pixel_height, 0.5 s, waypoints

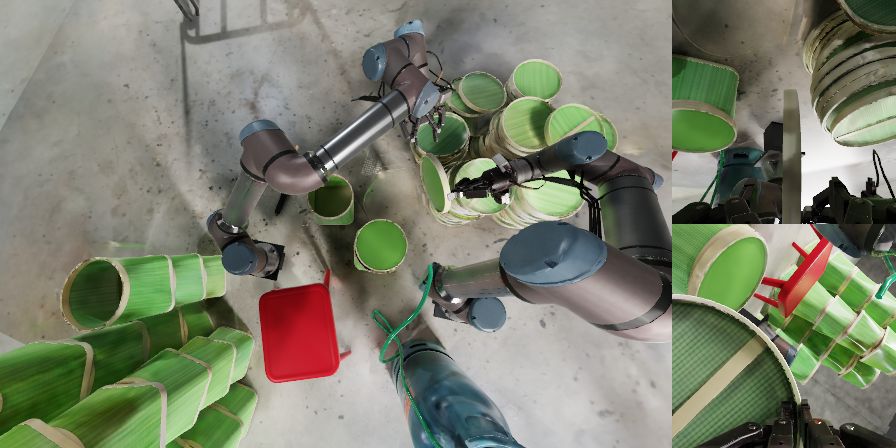R 300 708 207, -95 13 -29, 8 -80 -60, 9. L 235 704 389, 29 60 -75, 95 -11 28, 60. Camera 1137, -10 98 16, 100 10 0

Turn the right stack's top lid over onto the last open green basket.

R451195429500500500491 L428155409500501500461
